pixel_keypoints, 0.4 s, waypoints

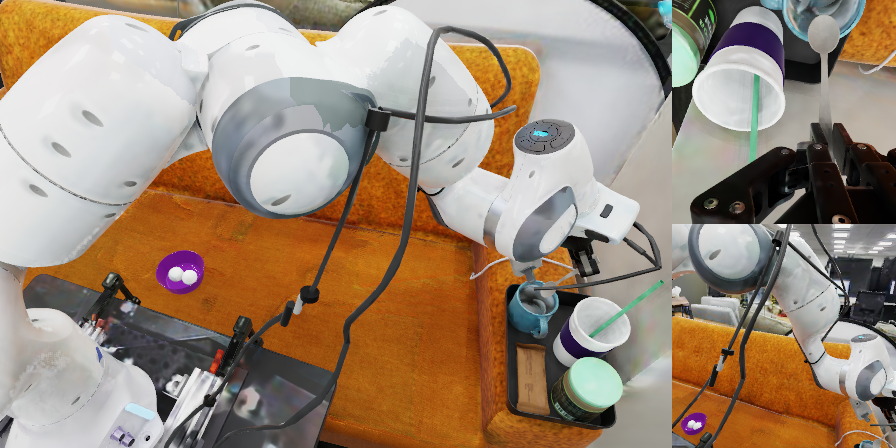R 430 67 814, 51 52 69, -1 -79 61, 12. Camera 1065, 0 -61 -79

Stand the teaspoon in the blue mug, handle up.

R720526542734582543730567533
